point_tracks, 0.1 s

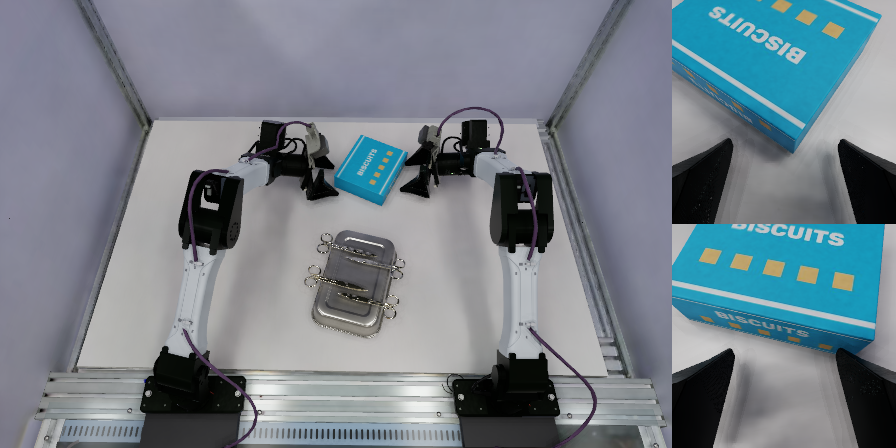R 184 -128 1181, -92 -1 38, 22 -83 51, 83. L -9 -119 1174, 94 5 33, 14 85 -52, 83. Camera 965, -1 -52 -85
0: (453.7, 173.5, 1.135)
1: (403.7, 190.4, 1.155)
2: (409.4, 159.9, 1.207)
10: (287.4, 174.0, 1.134)
11: (335.3, 194.2, 1.147)
12: (330.0, 162.6, 1.201)

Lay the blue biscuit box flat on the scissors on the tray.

0: (453.5, 172.5, 1.133)
1: (403.4, 189.7, 1.153)
2: (409.2, 158.8, 1.205)
10: (287.2, 174.5, 1.133)
11: (335.2, 194.9, 1.146)
12: (330.0, 163.2, 1.200)
